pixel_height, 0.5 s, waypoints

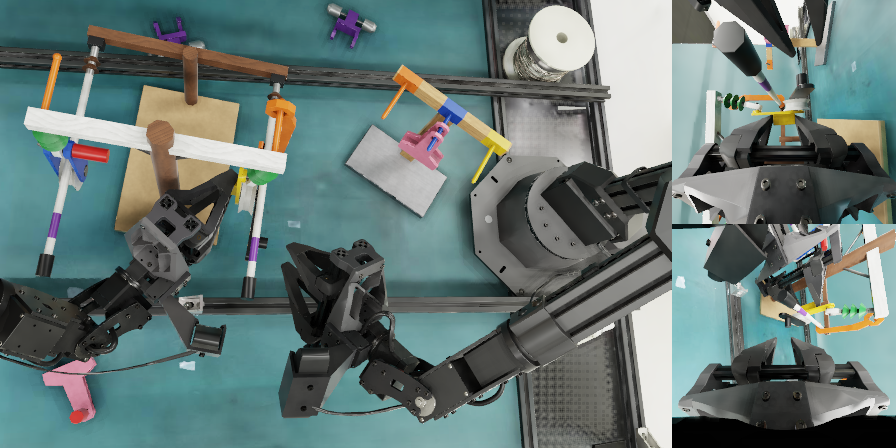R 99 644 102, -58 49 65, 6 -77 63, 24. L 20 630 179, 66 4 75, -2 100 -4, 36. Camera 758, 22 95 22, 98 -22 0

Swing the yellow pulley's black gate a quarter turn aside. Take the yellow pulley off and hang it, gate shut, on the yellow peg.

R294264115500500500501 L223190127500500502488
